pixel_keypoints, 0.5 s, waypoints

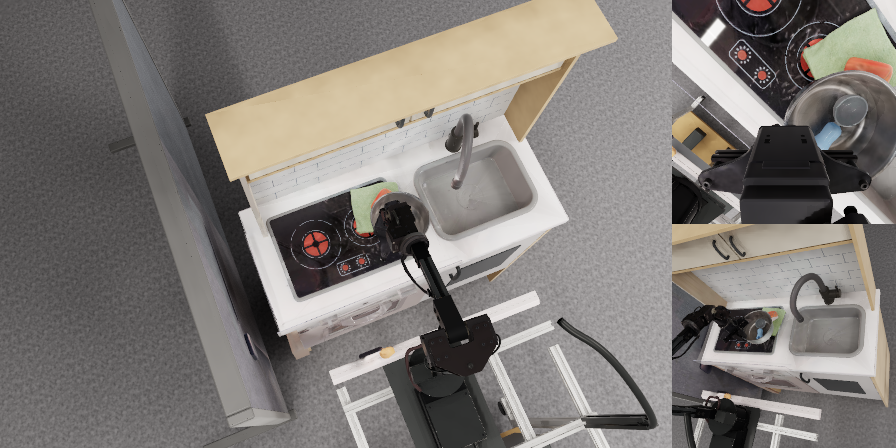R 108 35 1210, 0 32 95, 37 -88 29, 6. Camera 1341, 0 -30 -95

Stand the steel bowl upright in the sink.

R648499506632534507636521505
